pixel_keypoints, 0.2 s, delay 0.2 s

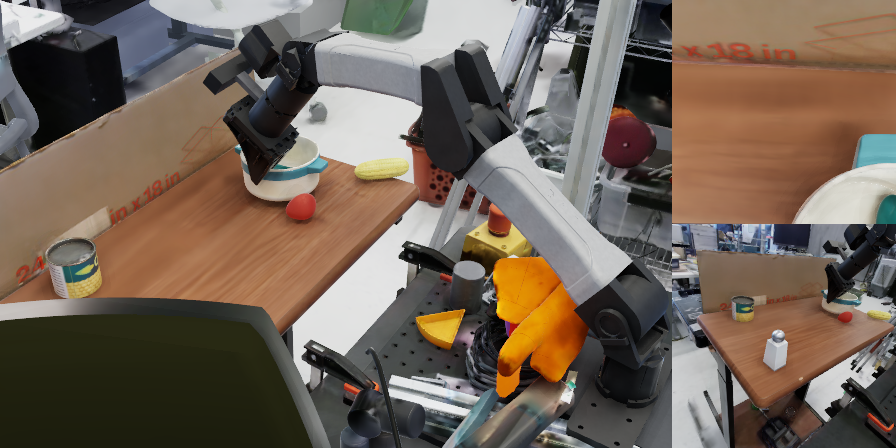R -119 -72 1246, -53 51 68, 48 -48 73, 4. Camera 687, 0 -83 -56

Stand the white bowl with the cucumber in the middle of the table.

R466297434420373443429364441
